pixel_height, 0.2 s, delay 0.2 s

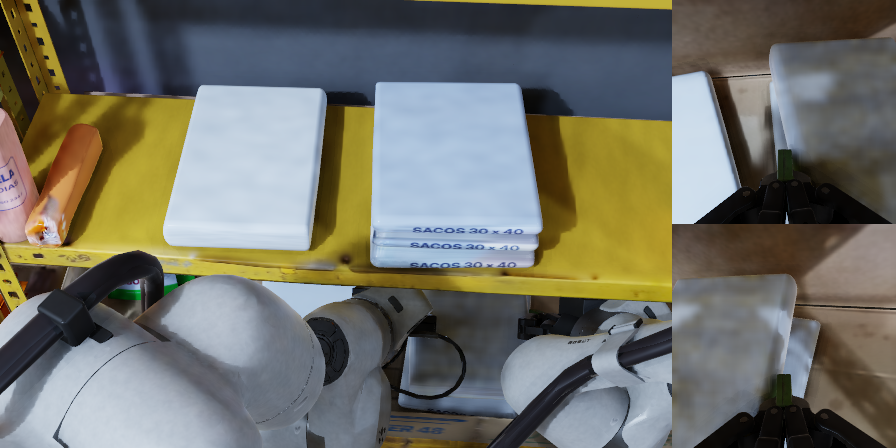R 261 996 696, -26 68 69, 97 22 14, 0. L 79 1002 706, 32 71 63, 95 -20 -26, 0. Camera 1101, -1 75 66, 100 2 0

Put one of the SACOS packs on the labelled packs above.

R528337109497494504501 L409336105498502496500
